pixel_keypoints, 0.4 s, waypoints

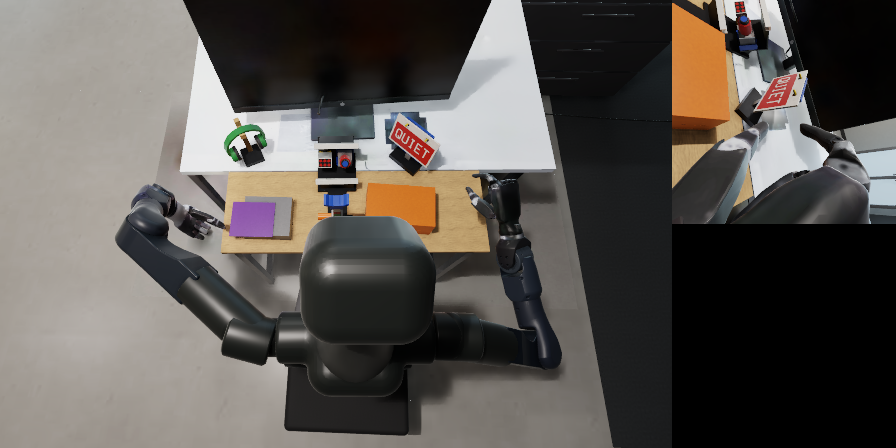R 359 -110 969, -57 -57 59, 20 -79 -57, 31, tips 16 92 171, 17 139 186, 0 92 117, -19 97 119, -36 103 117. L -352 7 1141, 96 26 14, -21 26 94, 23, tips -3 97 162, -2 140 175, 10 97 113, 24 100 112, 41 104 109. Camera 1138, -1 -31 -95

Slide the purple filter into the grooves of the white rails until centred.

R673475500632448498638428502t500501500i500500500 L351487505390506508389500501t500501500i500499500l500500500
